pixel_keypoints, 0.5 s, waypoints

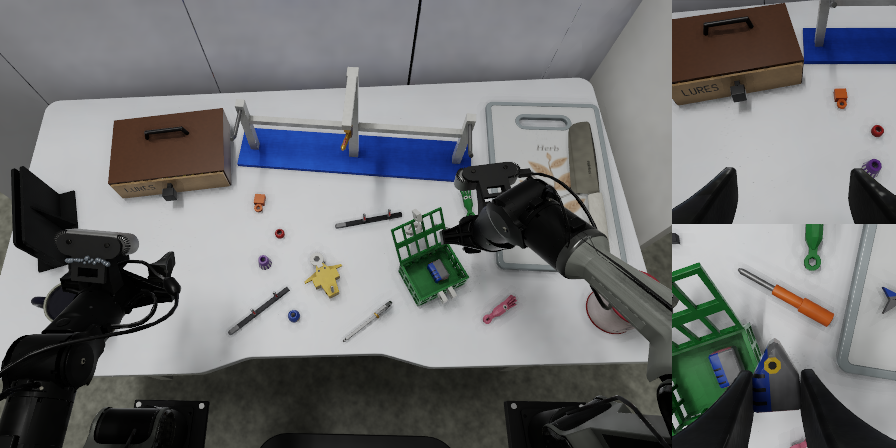R 226 19 762, 1 13 99, 99 -12 0, 24. L -268 49 670, 11 -42 90, 99 8 -8, 61. Camera 844, -4 -40 -92

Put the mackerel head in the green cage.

R615577576587583563598575566 L263626500336556500286548500
